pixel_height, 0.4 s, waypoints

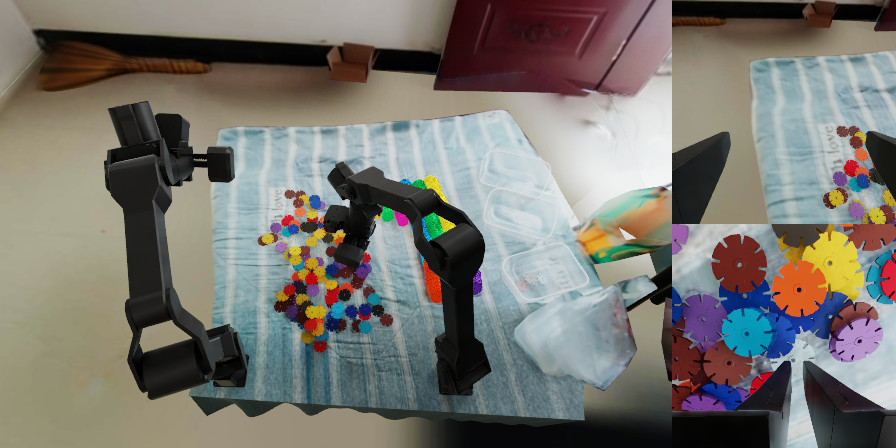R 57 842 491, -1 100 1, 37 -1 93, 8. L -272 562 525, 5 63 78, 100 -1 -5, 86. Camera 862, 0 83 55, 100 0 0

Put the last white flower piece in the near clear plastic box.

R360246014500516500492 L196158300
